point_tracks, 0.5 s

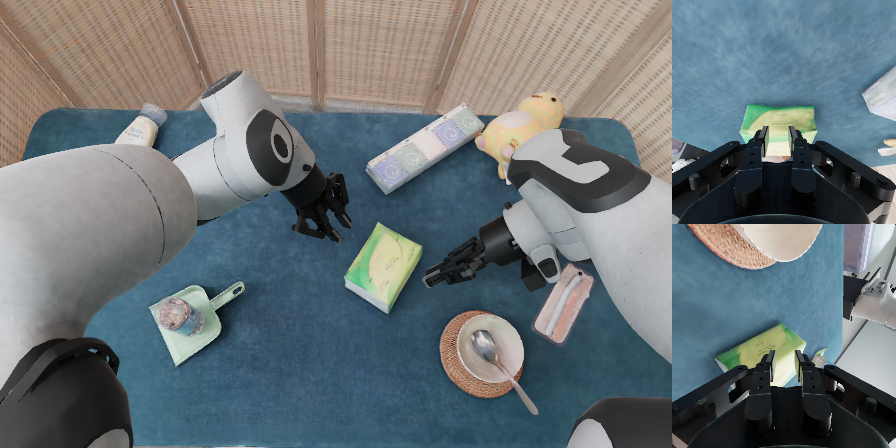R 178 91 753, -72 48 50, -38 33 -86, 24. L 5 6 780, 49 59 64, 53 -78 32, 25. Camera 838, 1 -37 -93
0: (497.4, 244.1, 0.692)
1: (438.1, 269.8, 0.771)
2: (433.7, 280.5, 0.734)
10: (304.1, 184.9, 0.703)
11: (345.3, 218.0, 0.787)
12: (332.4, 237.1, 0.773)

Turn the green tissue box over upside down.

0: (493.5, 247.9, 0.704)
1: (435.7, 273.0, 0.783)
2: (431.1, 283.6, 0.746)
10: (305.9, 188.5, 0.712)
11: (346.3, 220.8, 0.796)
12: (333.5, 239.8, 0.782)
